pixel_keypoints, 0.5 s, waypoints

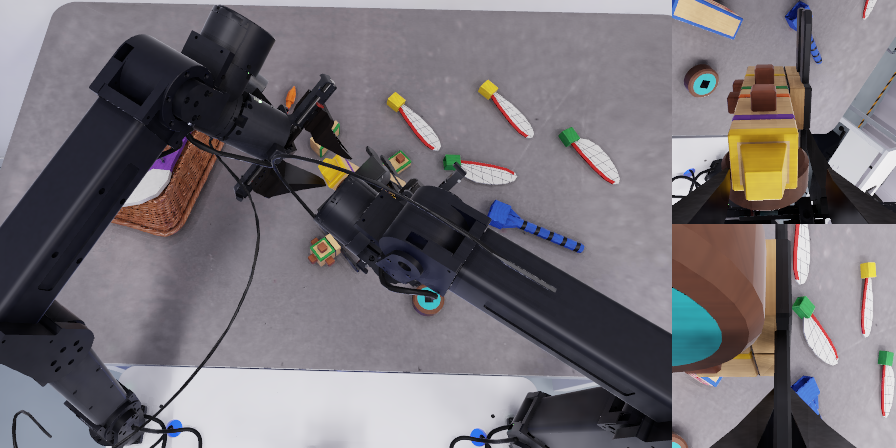R 103 -26 658, 22 -31 93, 66 -66 -37, 5. L -5 -67 600, 71 30 63, 64 -66 -41, 45. Camera 824, 0 -39 -92

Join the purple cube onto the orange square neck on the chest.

R571517501576479499586464501 L408333541506383520473438516
